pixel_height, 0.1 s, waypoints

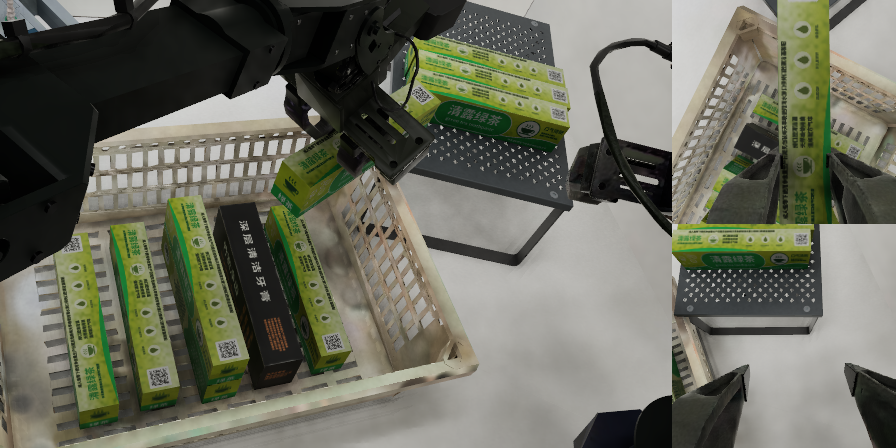R 374 447 416, 5 79 61, 100 -1 -8, 69. L 128 474 432, 26 92 29, 72 1 -69, 26. Camera 713, 21 78 58, 97 -26 0

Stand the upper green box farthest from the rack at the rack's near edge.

R614191267499501501500 L379131242499527497474
